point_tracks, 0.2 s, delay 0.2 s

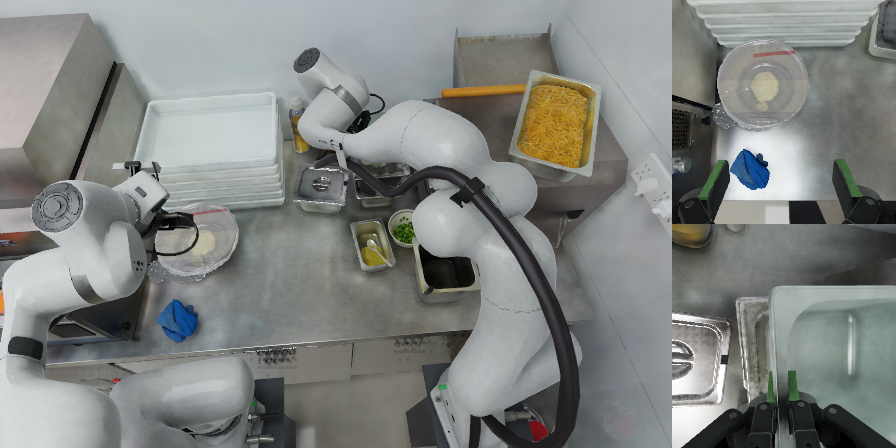R 62 -258 1115, 37 28 89, 91 -29 -29, 12. L -376 3 836, -3 8 100, 100 -8 3, 91. Camera 1099, -2 -53 -85
0: (342.7, 114.9, 1.009)
1: (352.0, 138.5, 1.120)
2: (361.9, 134.8, 1.111)
10: (140.1, 221.1, 0.716)
11: (191.8, 223.6, 0.838)
12: (141.3, 227.5, 0.834)

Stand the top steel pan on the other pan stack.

0: (341.9, 122.3, 1.025)
1: (352.6, 143.9, 1.135)
2: (358.9, 141.6, 1.129)
